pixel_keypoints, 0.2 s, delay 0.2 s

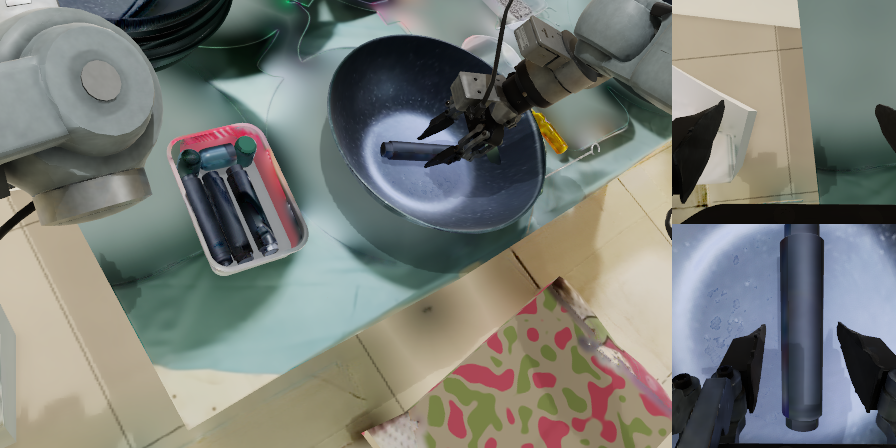R 133 -109 906, -67 40 63, -13 -90 43, 45. L -275 -52 582, -46 4 89, 85 -28 45, 92. Camera 701, 30 -45 -84

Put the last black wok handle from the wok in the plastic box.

R661321489595400497590370483 L216389500270397500147439500
